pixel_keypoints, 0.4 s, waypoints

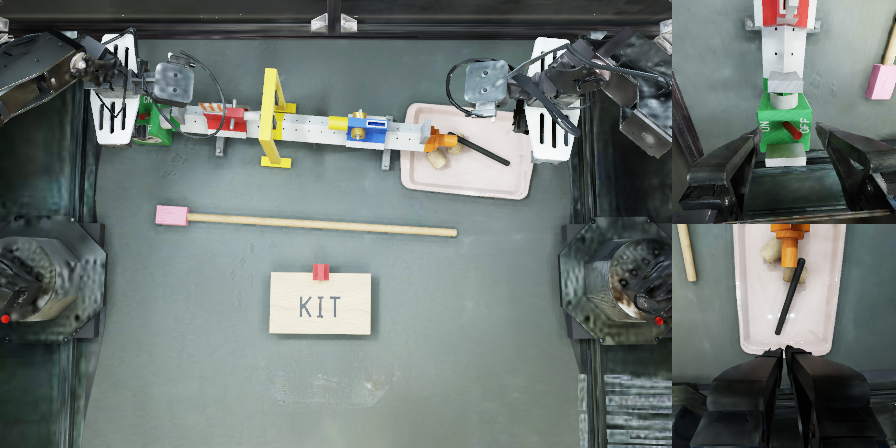R 254 -136 742, -10 11 99, 8 -99 12, 0. L -296 -171 820, 8 11 99, 0 99 -11, 56. Camera 897, 1 -10 -99

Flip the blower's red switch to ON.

R758290439707351449708331449 L271292501309361502310308499
